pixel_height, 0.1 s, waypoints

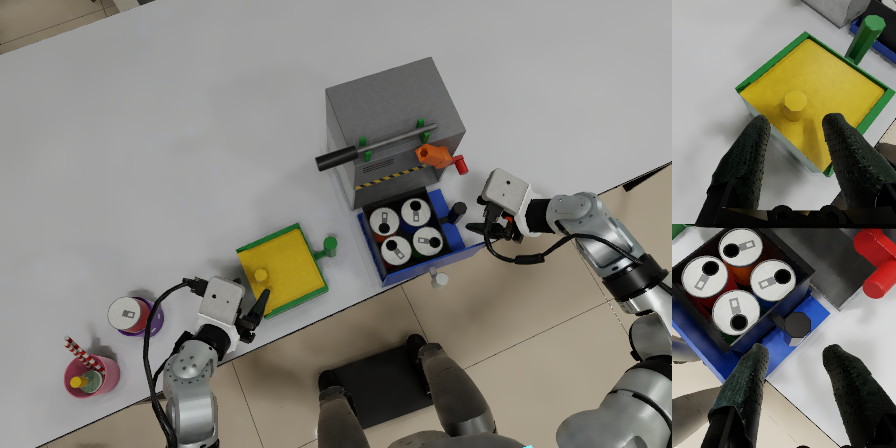R 229 759 250, -58 77 27, 43 1 90, 39. L -136 767 125, 28 63 72, 93 0 -36, 37. Camera 869, 0 96 29, 100 0 0

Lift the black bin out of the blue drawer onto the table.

R478212113501500501501 L251291102501500500499
